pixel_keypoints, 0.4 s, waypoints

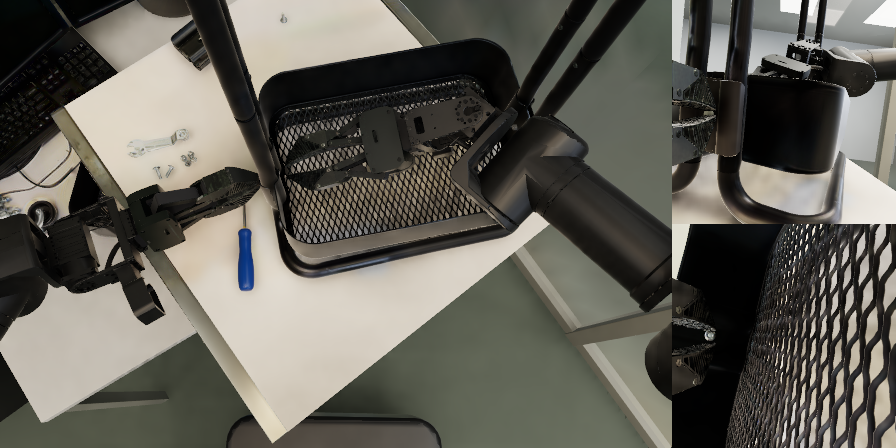R -60 -76 753, -90 21 38, 21 98 -5, 13. L -112 -61 753, 91 -39 16, 2 41 91, 5. Camera 806, 0 -29 -96

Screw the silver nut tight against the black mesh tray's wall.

R531383497448402497453433498 L337483500421440502418425496
